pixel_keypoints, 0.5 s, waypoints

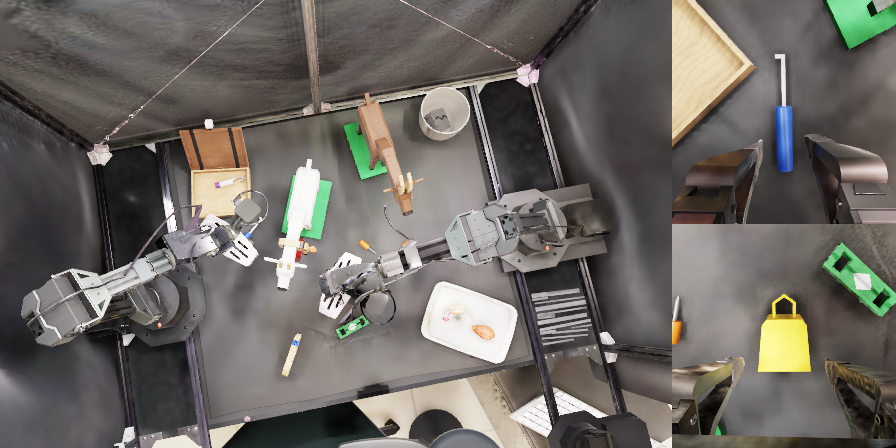R 9 153 1271, 5 17 98, -40 91 -14, 70. L -243 41 1303, 10 2 99, 78 62 -9, 33. Camera 1346, 1 -15 -99

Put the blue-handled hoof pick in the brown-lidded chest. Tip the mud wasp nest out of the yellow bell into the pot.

R502591524512568522497621522 L392525519415535517397513518
